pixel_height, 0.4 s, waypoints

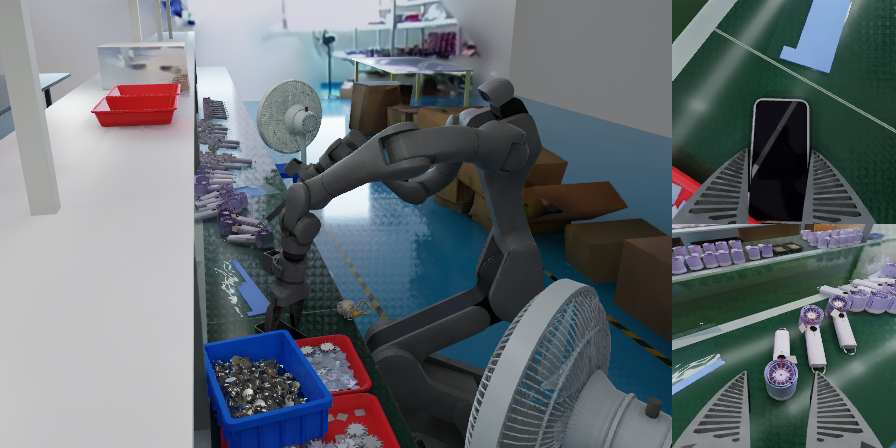R -216 688 1992, -69 70 18, 26 0 97, 83. L -141 798 1373, -16 97 18, 74 0 67, 74. Base. Camera 816, 0 34 94, 100 0 0

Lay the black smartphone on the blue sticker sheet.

R275213130500500500501 L283329019500500500491 B500500500
